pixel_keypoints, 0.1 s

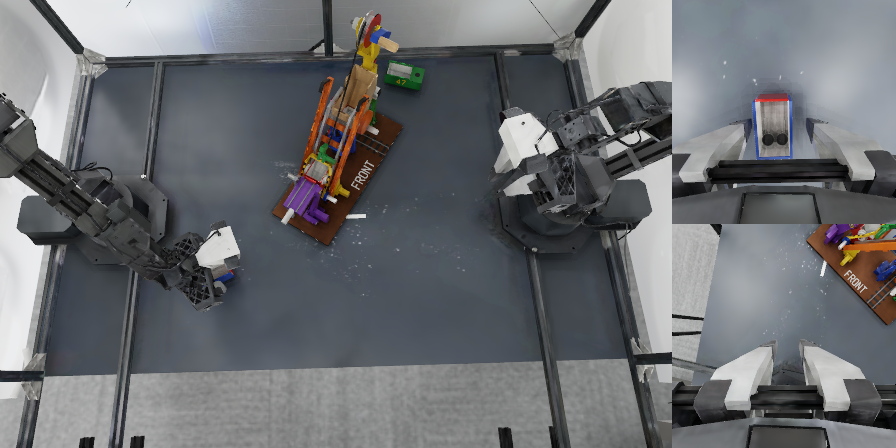R 261 -62 717, -47 39 79, -27 -92 29, 24. L -254 107 944, 25 19 95, 41 87 -29, 60. Camera 968, -1 -30 -95

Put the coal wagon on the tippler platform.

R729382500670462499657422501 L346566505386601504372547505
